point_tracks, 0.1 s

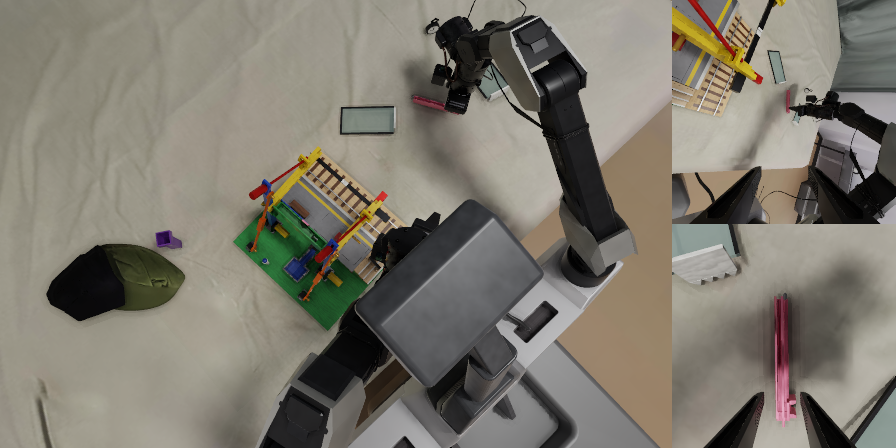R 274 -284 1105, 0 21 98, 29 -94 20, 31. L 161 7 795, 42 -53 73, 15 -76 -64, 43. Camera 1060, 0 -21 -98
0: (466.9, 76.1, 0.987)
1: (450.4, 112.1, 1.100)
2: (455.7, 93.0, 1.110)
10: (410.0, 271.7, 0.707)
11: (436.9, 214.0, 0.775)
12: (426.7, 242.0, 0.815)

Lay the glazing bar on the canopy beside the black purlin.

0: (464.7, 78.5, 0.997)
1: (448.2, 113.5, 1.110)
2: (453.5, 94.5, 1.119)
10: (409.9, 271.7, 0.707)
11: (436.8, 214.2, 0.776)
12: (426.7, 241.7, 0.815)
